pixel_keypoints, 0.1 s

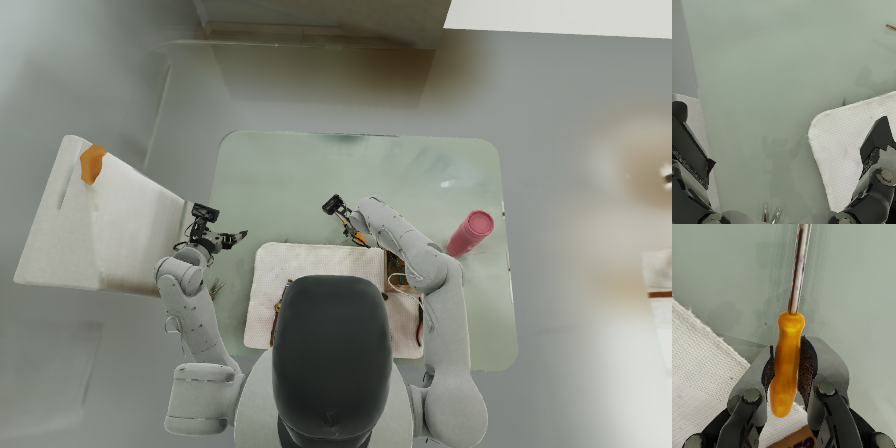R 51 15 1379, -20 17 96, 68 -68 27, 19. L -332 2 1191, 28 -53 80, 94 30 -13, 121. Camera 1336, 0 -35 -94

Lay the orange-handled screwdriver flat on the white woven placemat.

R521500515512511516515506512
